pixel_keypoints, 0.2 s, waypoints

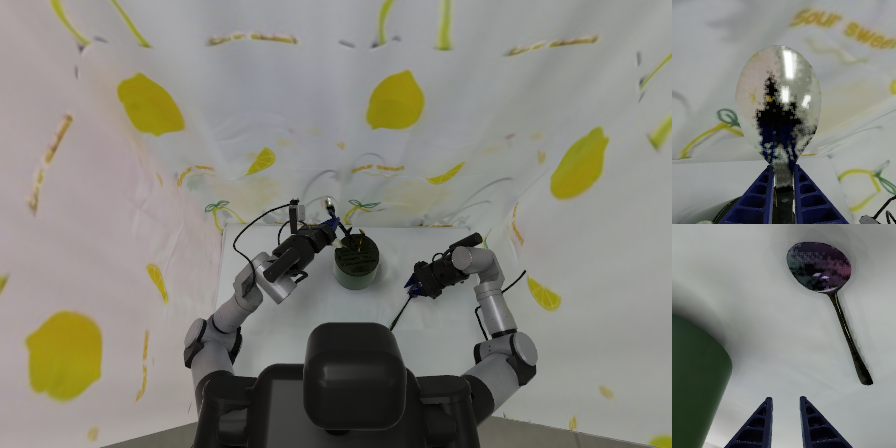R 247 223 1221, -48 40 78, 48 86 -15, 19. L -3 -14 1043, 54 -54 64, 75 -3 -66, 15. Camera 1299, 1 -41 -91

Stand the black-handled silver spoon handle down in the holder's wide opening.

R594582505569590507577609505 L481537499507500502502498491
